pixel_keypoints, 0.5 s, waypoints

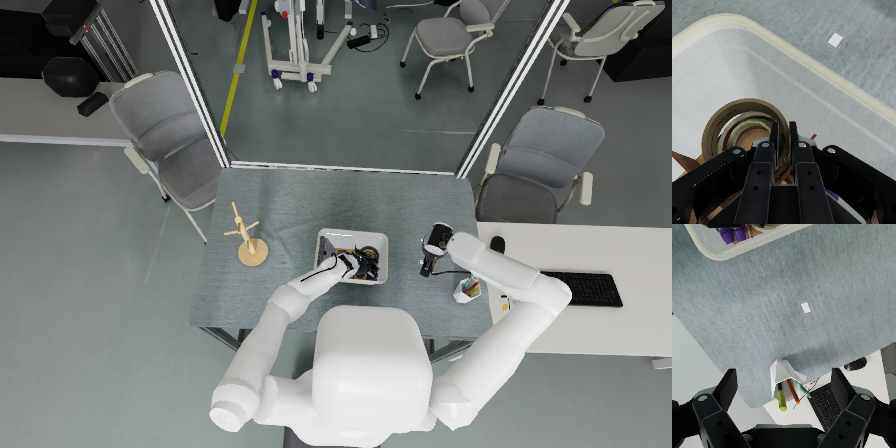R 307 110 1098, 16 35 92, 43 -87 26, 88. L 148 146 1316, 58 2 81, 56 72 -42, 13. Camera 1291, 2 -48 -88

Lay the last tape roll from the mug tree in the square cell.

R598535500587575499601527501 L516553437534552445530545441
